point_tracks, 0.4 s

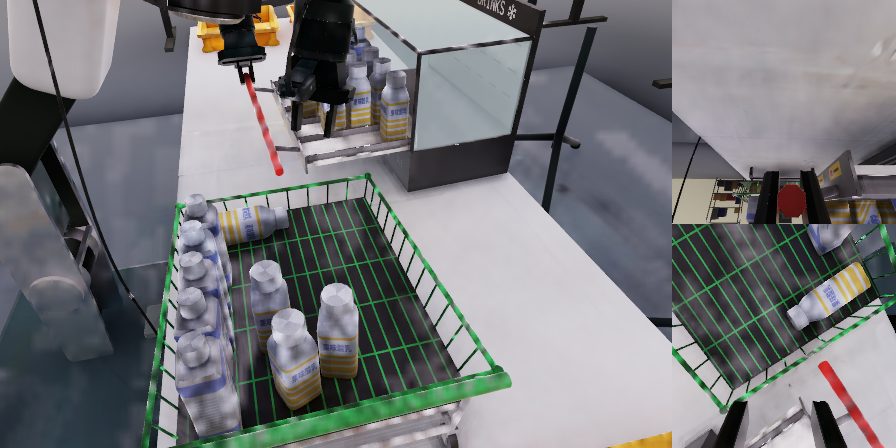R -38 -160 753, -12 89 44, -94 -24 23, 46. L -225 -366 1164, 18 98 9, 96 -19 19, 15. Camera 575, -3 -77 -63
0: (320.5, 48.7, 0.700)
1: (331.9, 130.2, 0.745)
2: (294.1, 122.4, 0.761)
10: (237.7, 30.8, 1.153)
11: (254.1, 78.2, 1.168)
12: (240.3, 80.1, 1.161)

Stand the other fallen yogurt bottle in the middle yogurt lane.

0: (319.9, 77.9, 0.670)
1: (310.7, 161.3, 0.714)
2: (285.7, 140.3, 0.749)
10: (237.7, 30.8, 1.153)
11: (251.1, 78.6, 1.166)
12: (243.1, 79.7, 1.162)
